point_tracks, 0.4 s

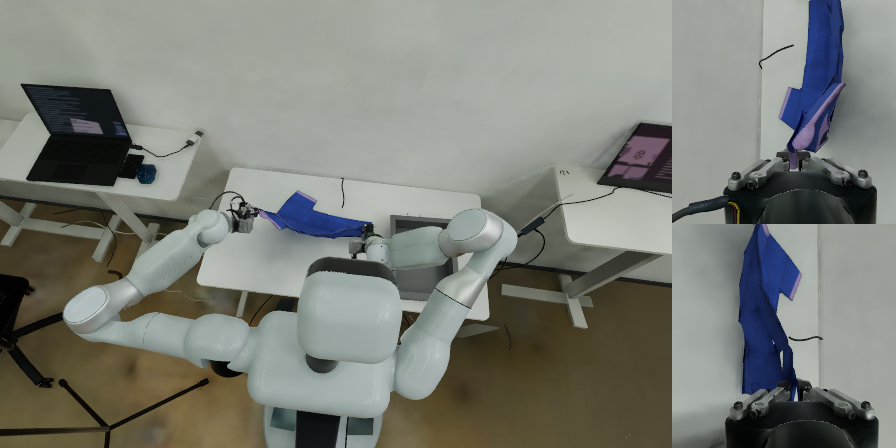R 100 15 1398, -15 -27 95, 11 -96 -26, 12. L -285 -48 1347, 26 -19 95, -9 97 22, 10. Camera 1466, 2 -47 -88
0: (370.0, 237.8, 1.284)
1: (361.9, 232.0, 1.402)
2: (363.0, 224.0, 1.394)
10: (241.0, 216.3, 1.234)
11: (257.5, 214.7, 1.351)
12: (257.9, 206.6, 1.344)

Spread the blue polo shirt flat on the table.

0: (368.2, 252.5, 1.298)
1: (360.6, 245.1, 1.415)
2: (361.2, 240.1, 1.410)
10: (240.3, 235.4, 1.241)
11: (256.9, 231.8, 1.357)
12: (257.2, 226.5, 1.353)
